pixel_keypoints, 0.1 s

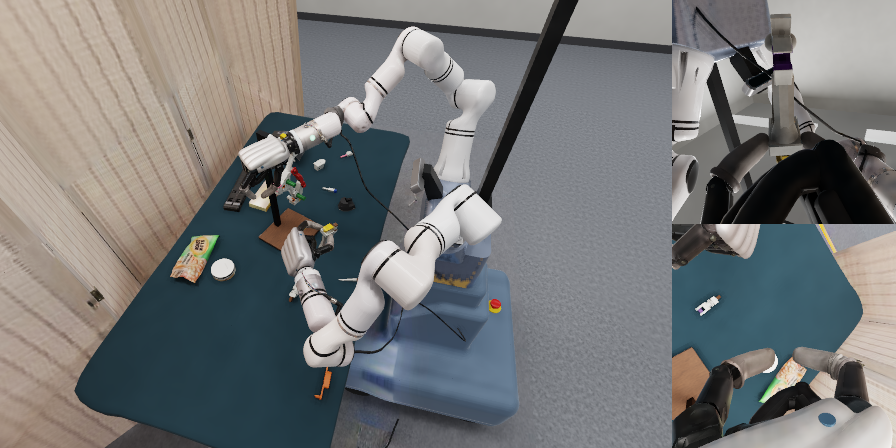R -184 -64 878, -23 89 39, -78 7 -63, 15, tips 14 96 114, 4 115 148, -8 77 94, -25 82 78, -43 76 77. L -26 22 913, 71 -56 42, -70 -63 33, 24, tips 18 95 116, 44 117 141, 34 76 79, 51 74 70, 61 81 51. Camera 1053, 0 -64 -76

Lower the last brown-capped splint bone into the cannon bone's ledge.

R431399527431464543415466536i500500500l500500500 L453557500487510495493517504t500500501i500499500m500500500
